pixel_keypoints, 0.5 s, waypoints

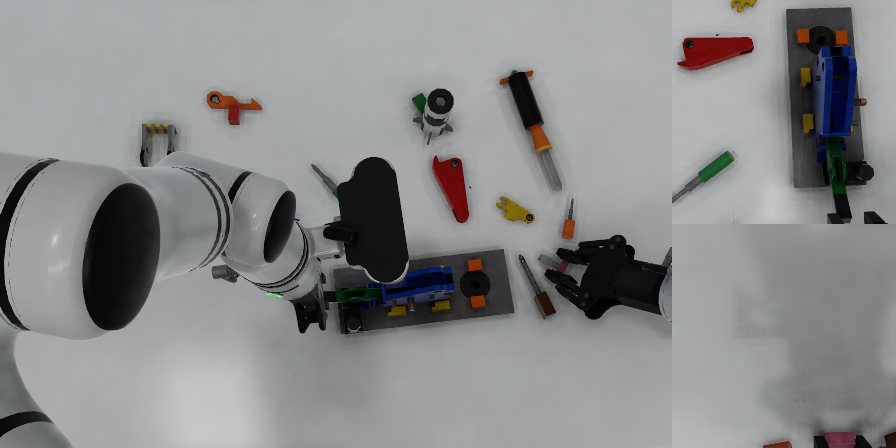R 250 48 929, -56 -14 82, -52 83 -21, 21. L -19 68 848, 14 22 96, 12 96 -24, 20. Camera 929, 0 -24 -97

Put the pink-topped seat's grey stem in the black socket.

R822580442731545451720565452 L460617493512672483502622487
